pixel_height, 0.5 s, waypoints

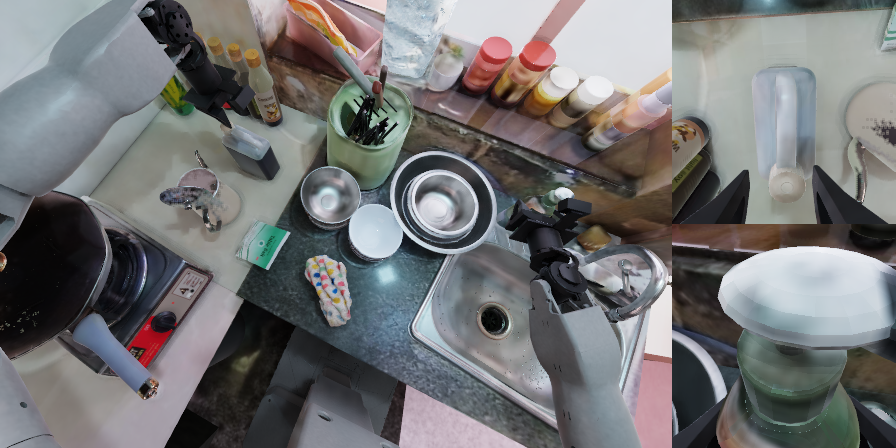R 465 595 217, 27 40 88, 96 -2 -29, 68. L -244 517 414, 15 99 -8, -48 1 -88, 39. Camera 741, -1 96 29, 100 1 0

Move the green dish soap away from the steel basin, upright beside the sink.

R517257153498470496460 L232117224500500500501
